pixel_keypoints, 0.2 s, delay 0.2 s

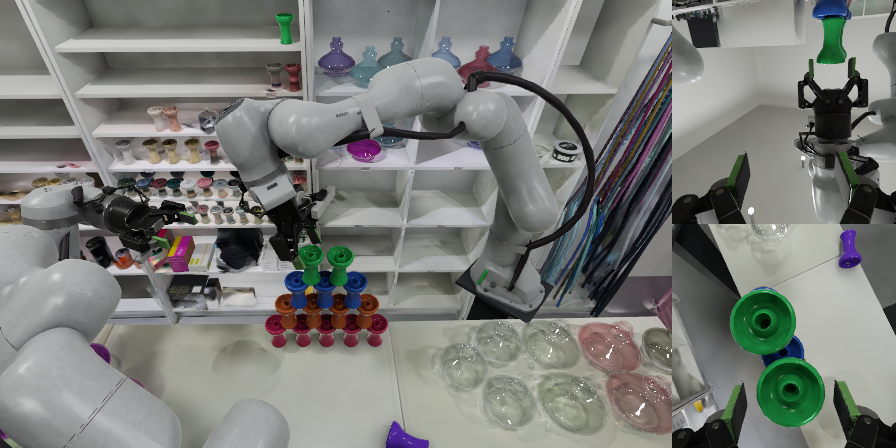R -58 67 832, 39 78 48, -37 61 -70, 80. L -330 18 805, 93 23 -29, 37 -60 71, 79. Camera 1136, 0 -76 -65

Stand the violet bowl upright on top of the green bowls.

R443467455481512460460562450 L304494500363491502330537497
